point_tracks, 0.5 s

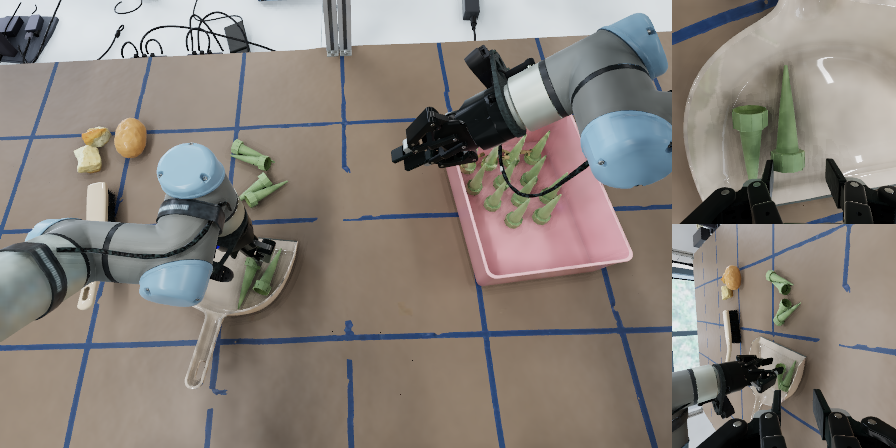R 106 -101 663, -74 30 61, 68 29 68, 32. L -167 61 817, 5 41 91, -95 -26 17, 50. Camera 797, -5 -41 -91
0: (478.5, 124.2, 0.589)
1: (395.4, 151.7, 0.645)
2: (414.6, 164.9, 0.680)
10: (230.4, 230.9, 0.708)
11: (230.8, 251.2, 0.823)
12: (264.7, 261.2, 0.811)

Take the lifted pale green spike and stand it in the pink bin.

0: (477.5, 124.9, 0.590)
1: (394.5, 152.0, 0.645)
2: (413.6, 165.3, 0.680)
10: (233.5, 235.1, 0.716)
11: (235.3, 255.2, 0.830)
12: (265.2, 264.1, 0.819)
